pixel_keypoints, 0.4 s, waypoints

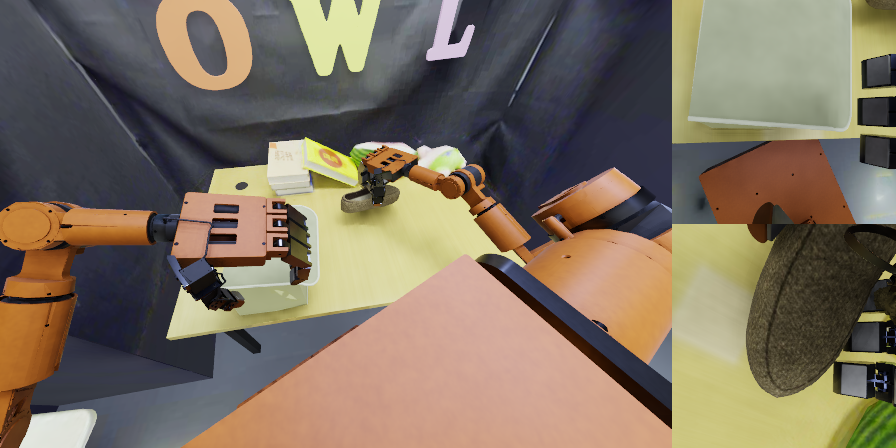R 154 -107 869, 15 82 55, -31 57 -76, 59, tips -130 -39 142, -175 -127 127, -146 -151 126, -110 -167 116. L -164 119 455, -35 66 67, 49 -48 73, 86, tips -133 50 136, -179 147 124, -154 176 123, -127 200 111. Base. Head -32 50. Camera 709, 0 -64 -77

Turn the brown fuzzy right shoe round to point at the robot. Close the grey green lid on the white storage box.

R534413515538456497527464518t500500500i500500500m500500500r500500500 L392543462411568475364630456t500499501i494505499m494505499r496504499 B500500498 E501500
